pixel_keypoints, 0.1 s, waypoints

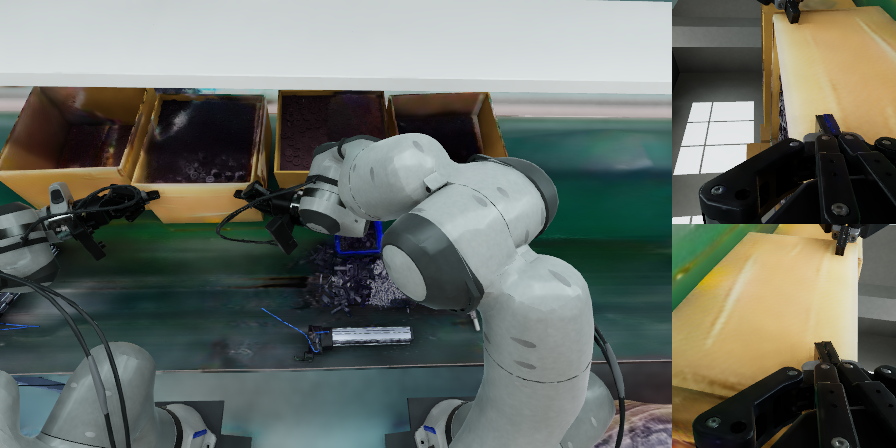R -242 -75 958, -91 -20 35, -21 -50 -84, 0. L -452 -72 948, 89 -32 33, -11 54 84, 0. Camera 942, 3 -50 -87

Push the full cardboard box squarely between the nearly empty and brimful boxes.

R445465502407458505403448499 L267475501321455498319451504
